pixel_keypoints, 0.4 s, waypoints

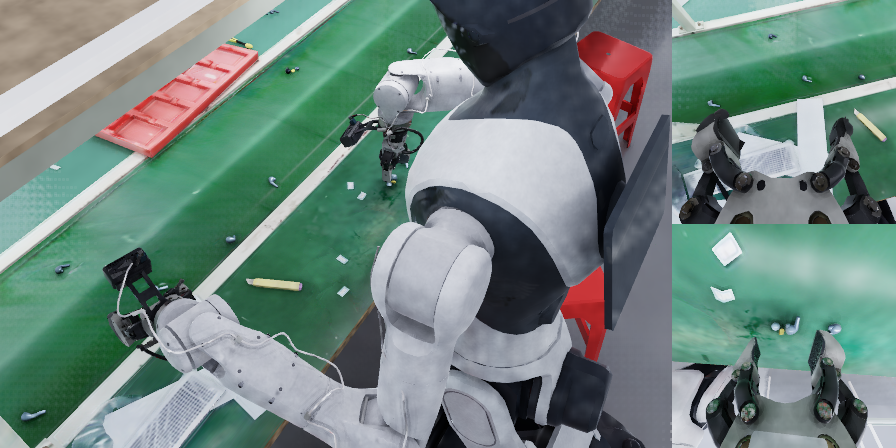R 139 -134 1543, 0 67 74, 40 -68 61, 69. L -331 144 1093, -56 -6 83, 74 -50 46, 120. Camera 1102, 0 -67 -74

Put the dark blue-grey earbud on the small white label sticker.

R560375511550446512561415509
